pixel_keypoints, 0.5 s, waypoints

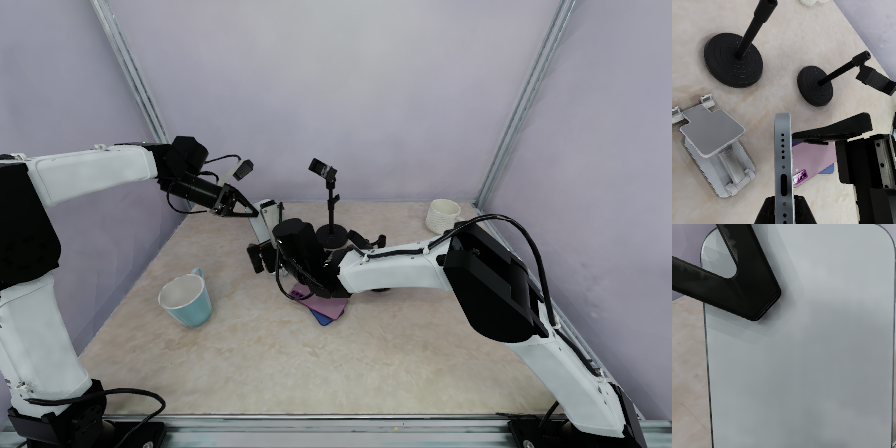R -164 39 625, -60 -28 75, 79 -40 48, 91. L -207 -27 621, 80 37 48, 52 -2 -85, 8. Camera 575, 0 -77 -64

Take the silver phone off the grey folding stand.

R459548501414537497457507503 L367453497419484501417484490
